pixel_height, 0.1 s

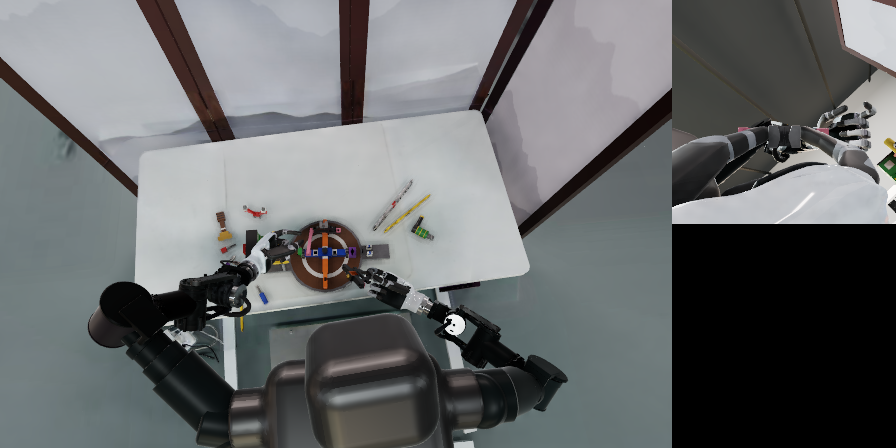R 78 1059 268, -63 -75 20, -46 56 69, 22, tips -30 132 183, -35 170 191, -34 130 137, -57 133 135, -75 133 133. L -108 1019 354, 92 -6 38, -29 52 80, 26, tips 47 129 182, 54 170 190, 48 129 136, 70 130 131, 89 132 128. Camera 1244, -1 93 36, 100 2 0

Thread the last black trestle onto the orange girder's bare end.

R368274190516495494478t500499500 L300238226500500500501t500501500i500500500r500500500
